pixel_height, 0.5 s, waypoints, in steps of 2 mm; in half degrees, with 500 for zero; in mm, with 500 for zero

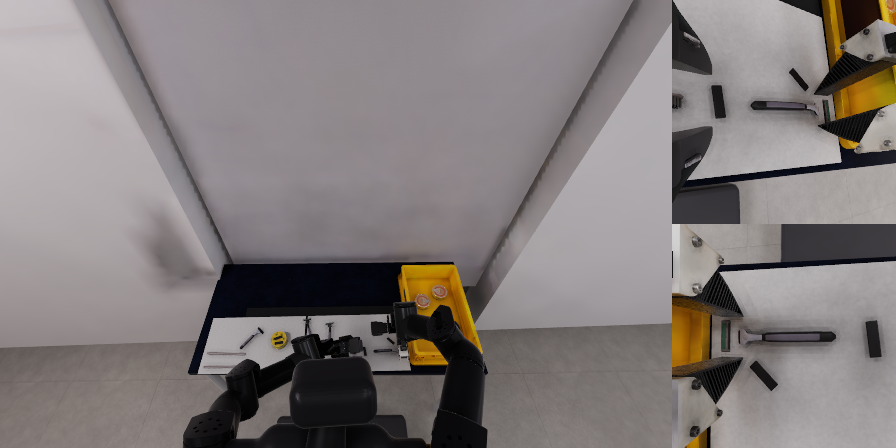R 239 1382 525, 9 100 0, -1 0 100, 48. L 54 1347 511, 62 74 26, 8 27 -96, 48. Camera 1398, -3 73 69, 100 4 0

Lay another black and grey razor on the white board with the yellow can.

R401347025500501500501 L359351026500500500502
